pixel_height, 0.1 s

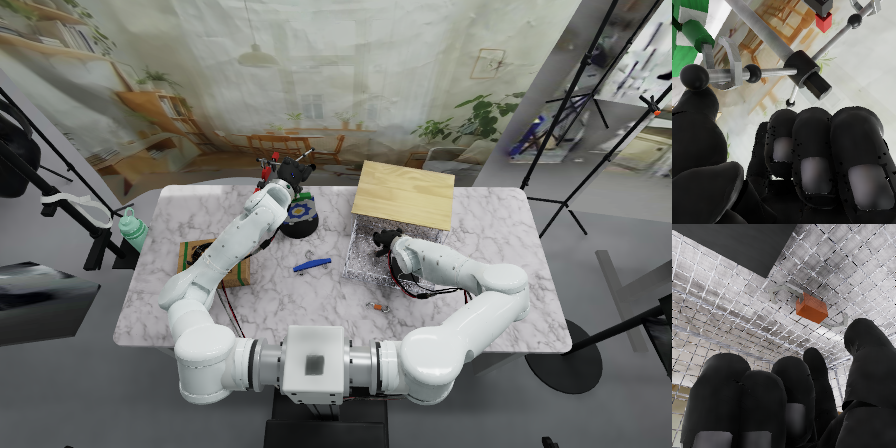R 150 1207 627, -55 83 -9, -9 -16 -98, 29, tips 0 -125 193, 17 -152 190, 11 -119 113, 15 -111 103, 21 -115 96. L -130 923 741, 1 90 43, 25 -42 87, 48, tips -40 127 203, -31 178 203, -11 118 119, -7 115 105, 2 117 92. Camera 1289, -1 85 52, 100 1 0

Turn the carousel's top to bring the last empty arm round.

R379250082500500500499t499501500i500500500m500500500 L289181365500500500502t500500500m500500500
